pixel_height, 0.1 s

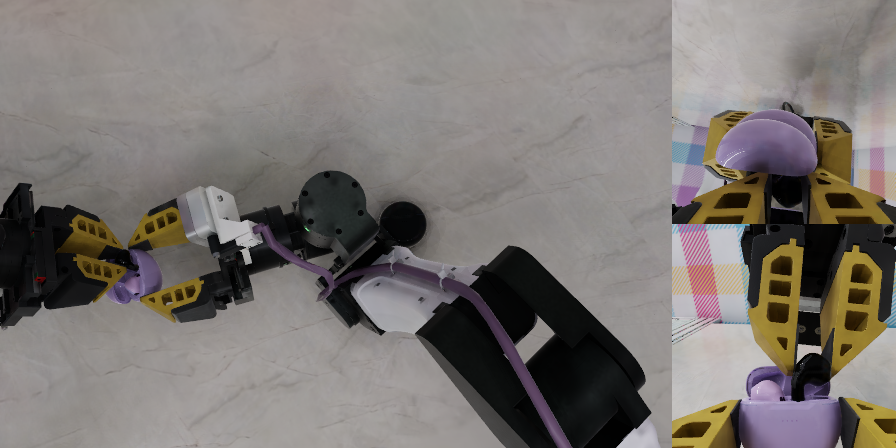R -172 693 160, -95 -7 -29, -30 2 95, 49. L -198 669 166, 75 65 9, -24 14 96, 15. Camera 780, 0 96 29, 100 0 0

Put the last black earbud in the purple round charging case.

R146271089501501501459 L114260110501500502485
